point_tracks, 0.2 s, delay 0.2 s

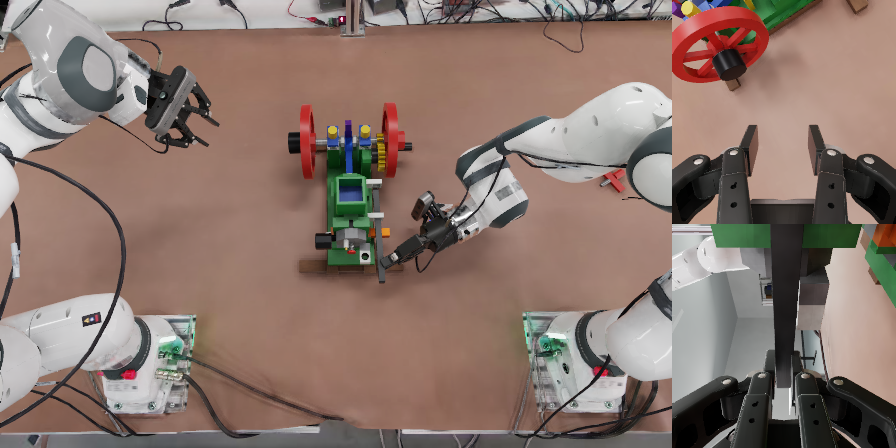R 116 91 930, -87 47 -14, 3 33 95, 14. L -274 -195 861, 45 30 84, -46 89 -7, 43. Camera 1042, -3 -33 -94
0: (430.1, 238.9, 0.947)
1: (387.1, 261.9, 0.914)
2: (385.7, 265.4, 0.946)
10: (161.8, 101.5, 0.760)
11: (200.3, 145.5, 0.859)
12: (214.5, 119.7, 0.864)

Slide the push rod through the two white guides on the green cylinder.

0: (427.9, 234.1, 0.953)
1: (385.5, 258.3, 0.925)
2: (384.6, 260.4, 0.944)
10: (161.7, 101.5, 0.760)
11: (200.2, 145.5, 0.859)
12: (214.4, 119.8, 0.864)
